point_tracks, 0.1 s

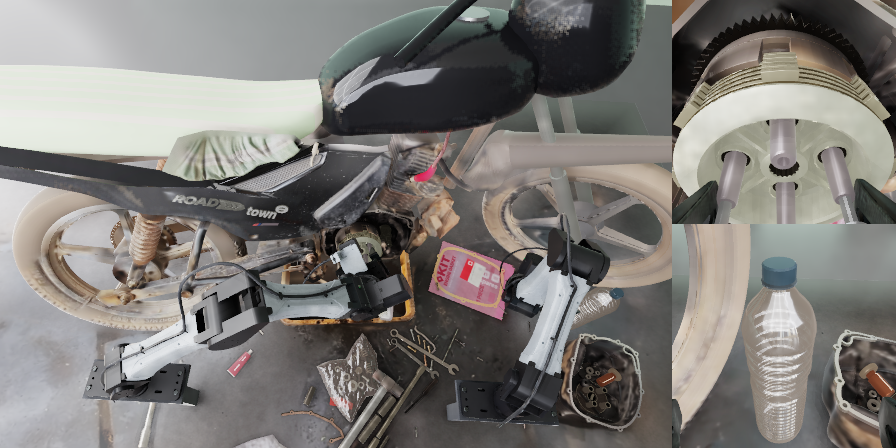R 662 200 1119, 95 15 26, 0 87 -50, 98. L 64 85 993, 0 -51 86, 86 -44 -26, 65. Camera 1325, 2 -48 -88
0: (534.4, 289.8, 1.088)
1: (563.3, 275.2, 1.149)
2: (575.4, 314.7, 1.090)
10: (364.0, 288.6, 0.890)
11: (376.2, 250.6, 0.982)
12: (346.6, 264.8, 1.005)

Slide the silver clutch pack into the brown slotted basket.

0: (534.5, 289.8, 1.088)
1: (563.4, 275.2, 1.149)
2: (575.5, 314.9, 1.090)
10: (362.6, 285.5, 0.900)
11: (366.6, 251.6, 0.998)
12: (351.4, 259.2, 1.009)
